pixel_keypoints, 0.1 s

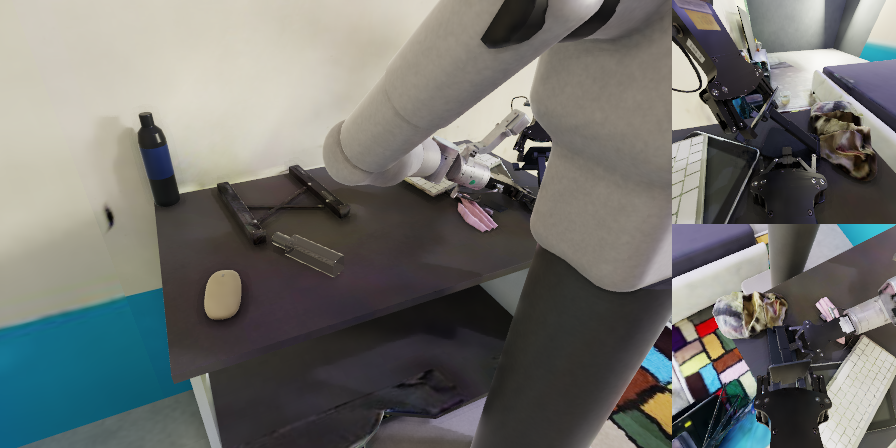R 457 -152 934, -16 98 9, -98 -16 7, 63. L 429 -70 930, 89 22 40, 23 54 -81, 0. Camera 472, 0 -84 -55

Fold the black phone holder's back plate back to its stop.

R712320487706403508689398504 L648436501689461502684455502
